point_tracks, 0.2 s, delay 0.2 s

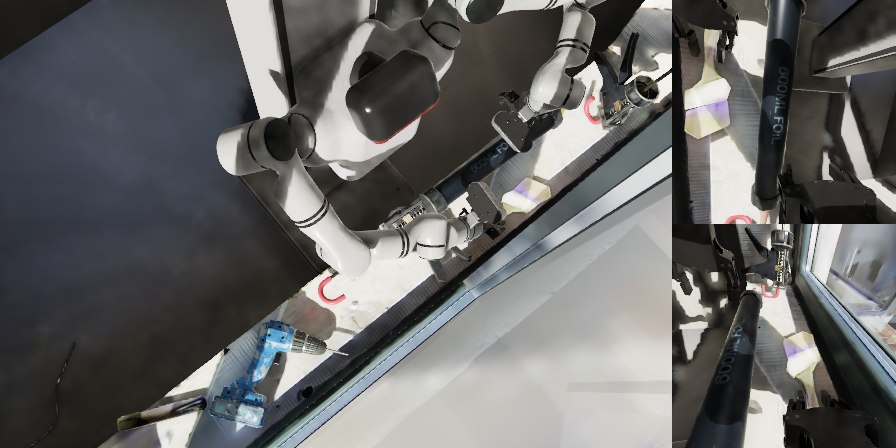R 380 -14 1527, 59 -14 79, 53 80 -26, 33. L 414 -263 1492, 1 -6 100, -67 -74 -4, 63. Camera 1495, 0 -25 -97
0: (474.1, 225.4, 1.432)
1: (488.8, 209.5, 1.534)
2: (502.0, 227.2, 1.520)
10: (529.0, 104.7, 1.372)
11: (502.2, 97.7, 1.490)
12: (525.5, 124.4, 1.493)

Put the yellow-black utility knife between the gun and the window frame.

0: (471.5, 223.8, 1.400)
1: (486.5, 208.4, 1.503)
2: (499.7, 226.6, 1.489)
10: (529.2, 104.7, 1.372)
11: (502.1, 97.4, 1.490)
12: (525.8, 124.5, 1.493)
